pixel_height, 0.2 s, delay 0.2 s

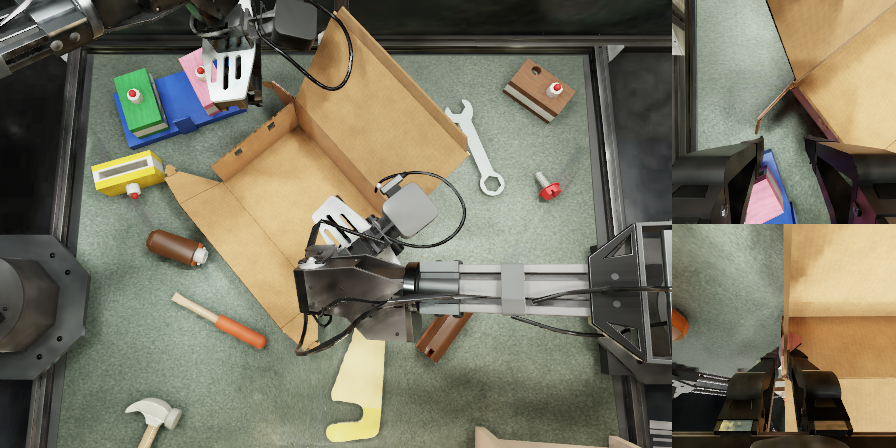R 70 641 100, 43 82 38, -65 -1 76, 5. L -114 609 305, 23 97 -6, 4 -7 -100, 31. Camera 712, 0 98 18, 100 0 0

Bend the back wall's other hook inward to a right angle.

R388234068500500500495 L255072095503527494499
